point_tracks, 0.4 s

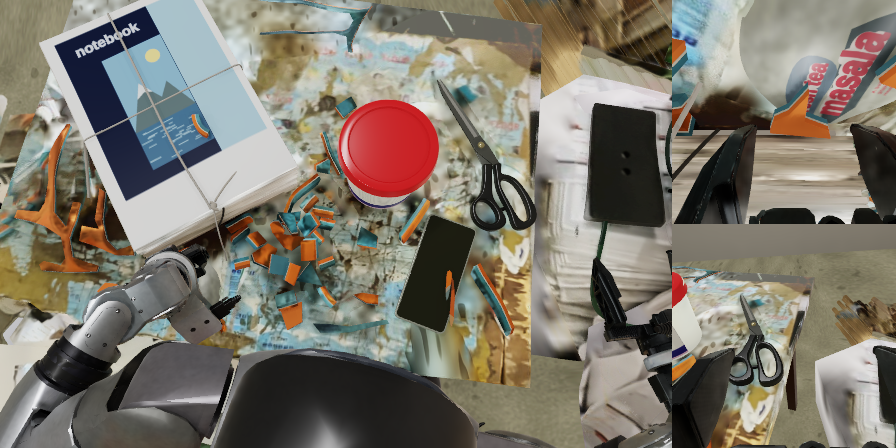R 334 44 537, -11 -86 51, 99 -9 7, 81. L -218 55 682, -18 -8 98, -87 47 -12, 54. Camera 704, 0 -25 -97
0: (688.6, 373.1, 0.476)
1: (593.0, 268.0, 0.533)
2: (679.8, 259.5, 0.540)
10: (168.1, 280.0, 0.565)
11: (157.4, 275.9, 0.678)
12: (205.1, 250.8, 0.687)

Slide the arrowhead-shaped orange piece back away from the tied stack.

0: (688.7, 373.0, 0.476)
1: (593.0, 268.0, 0.533)
2: (679.8, 259.4, 0.540)
10: (170.0, 274.1, 0.582)
11: (157.7, 270.1, 0.694)
12: (203.7, 245.1, 0.704)
